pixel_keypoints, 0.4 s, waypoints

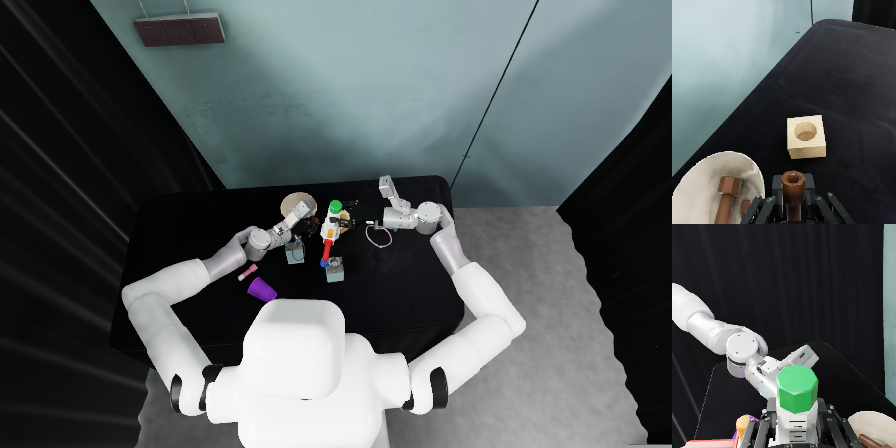R -1 -30 1126, -99 -6 15, 14 -81 57, 35. L -77 -8 1330, 58 -26 77, 63 74 -23, 22. Camera 1296, 1 -49 -87

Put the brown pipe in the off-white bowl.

R541488500499489509500480491 L455473531469470548466465542
